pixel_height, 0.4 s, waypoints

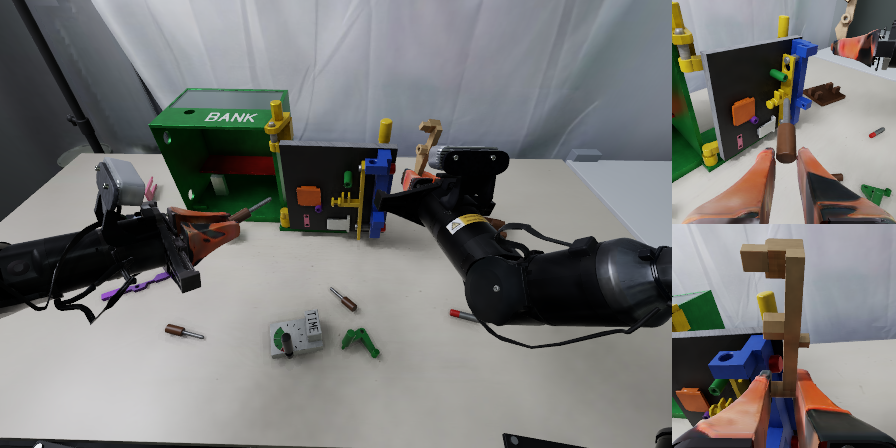R 117 265 369, -20 13 97, 96 20 17, 15. L -147 281 285, 76 27 60, 63 -6 -77, 13. Camera 481, 0 70 72, 100 0 0

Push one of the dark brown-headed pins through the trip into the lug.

R370261072458521476485 L219224195506497505487
